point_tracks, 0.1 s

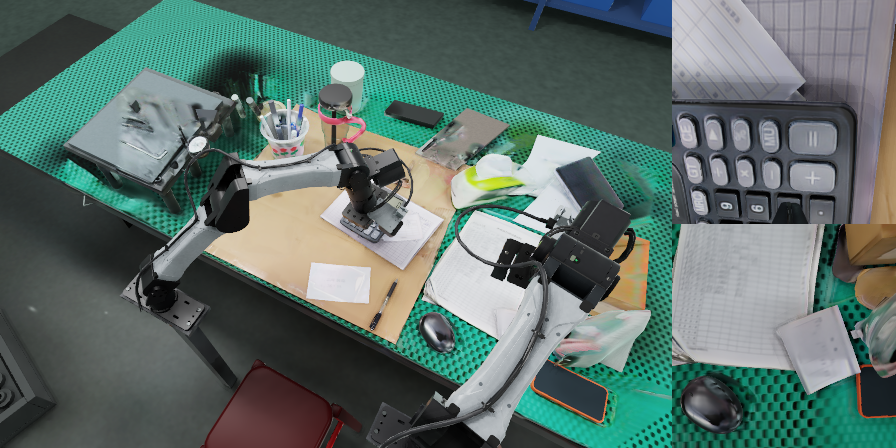R 338 90 722, 23 14 96, 88 40 -27, 98. L 87 -9 1062, 24 45 86, -59 77 -24, 0. Camera 958, 0 -56 -83
0: (554.7, 275.4, 0.607)
1: (501.9, 262.6, 0.738)
2: (572.3, 292.9, 0.706)
10: (362.0, 195.8, 0.959)
11: (368.6, 223.4, 1.060)
12: (373.2, 217.2, 1.065)

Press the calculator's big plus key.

0: (554.7, 275.4, 0.607)
1: (502.0, 262.6, 0.738)
2: (572.4, 292.8, 0.706)
10: (363.3, 208.2, 1.004)
11: (364.9, 235.4, 1.104)
12: (369.4, 229.7, 1.110)
